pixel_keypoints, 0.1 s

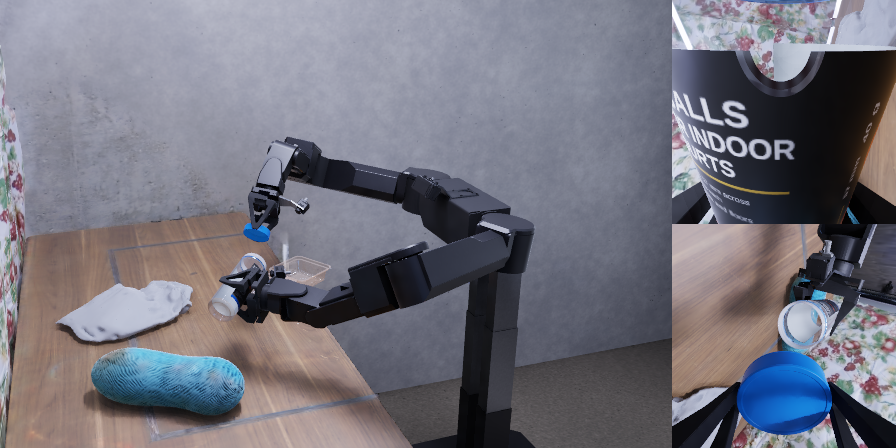R -189 17 1786, -21 87 -45, 1 -46 -89, 65. L -240 148 1643, -95 -12 28, 5 84 54, 60. Base. Camera 888, 0 -94 -34

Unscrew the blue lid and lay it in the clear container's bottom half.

R435444503425514495421502516 L445610494395609487395586503 B500500500
